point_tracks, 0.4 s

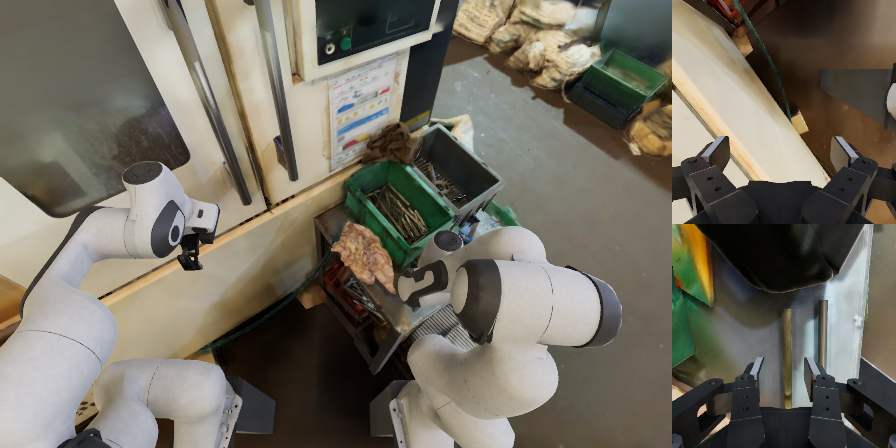R 285 206 1153, 2 50 86, 55 72 -43, 34. L -353 72 919, 0 51 86, -2 86 -51, 85. Camera 1138, 1 -53 -85
0: (429.9, 272.3, 1.049)
1: (416.8, 279.9, 1.165)
2: (427.4, 292.8, 1.141)
10: (185.2, 228.5, 0.816)
11: (197.9, 269.7, 0.892)
12: (206.3, 233.9, 0.946)

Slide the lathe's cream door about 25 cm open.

0: (436.8, 271.7, 0.983)
1: (423.5, 278.7, 1.100)
2: (435.2, 292.3, 1.077)
